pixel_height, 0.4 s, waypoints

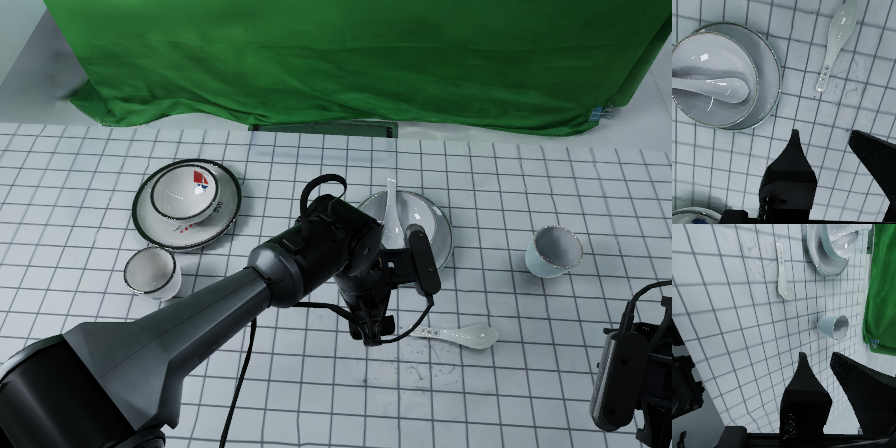R 317 509 121, -7 87 49, 20 -47 86, 34. L 51 587 203, 20 98 1, 10 -1 -99, 63. Camera 676, 0 87 49, 100 0 0

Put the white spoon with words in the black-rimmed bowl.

R614351167501499499501 L427320069502525503499
